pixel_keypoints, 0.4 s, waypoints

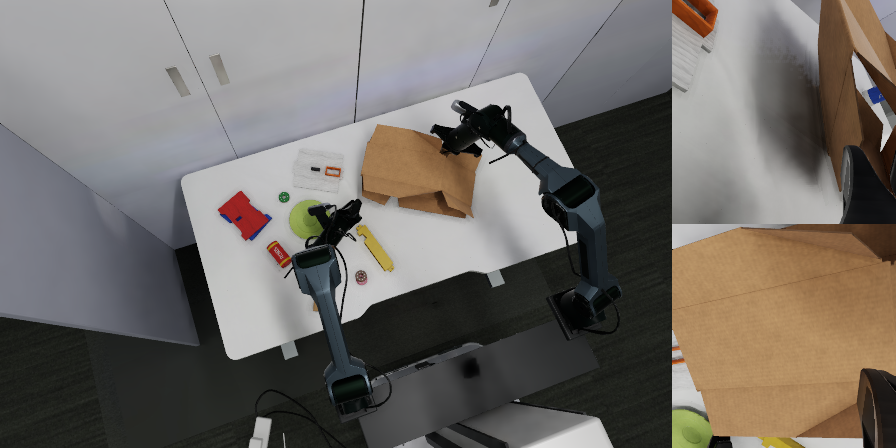R 296 -205 1348, -24 16 96, 89 44 15, 0. L 56 -57 1449, 53 -69 50, 59 -12 -80, 17. Camera 1455, 0 -28 -96

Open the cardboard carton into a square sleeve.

R629366500 L506497512533454510523458514
